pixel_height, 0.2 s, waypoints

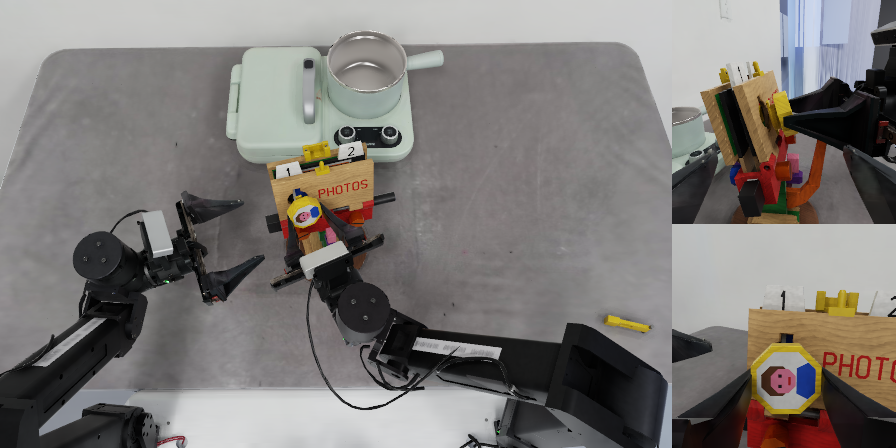R -40 651 310, -42 2 91, 91 -1 42, 48. L -130 656 289, 93 -4 37, 37 -2 -93, 90. Camera 873, 0 91 42, 100 0 0

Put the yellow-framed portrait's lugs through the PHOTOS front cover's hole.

R308217227501501501490 L245232218499499500501
